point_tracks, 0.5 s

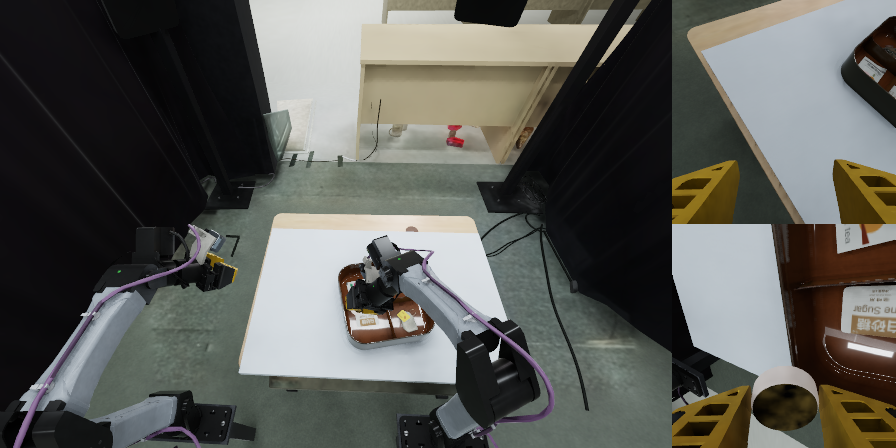R 58 226 767, -48 58 66, 88 30 37, 35. L -283 110 734, 54 2 84, 79 33 -51, 52. Camera 870, -2 -63 -78
0: (383.6, 288.4, 0.688)
1: (348.7, 305.5, 0.757)
2: (366.1, 309.4, 0.777)
10: (180.2, 272.0, 0.632)
11: (235.1, 272.1, 0.715)
12: (218.5, 260.9, 0.752)

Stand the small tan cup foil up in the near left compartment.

0: (379.3, 304.6, 0.705)
1: (366.6, 323.5, 0.796)
2: (384.0, 320.7, 0.800)
10: (165.5, 271.8, 0.618)
11: (212.5, 280.0, 0.723)
12: (189.6, 270.8, 0.741)
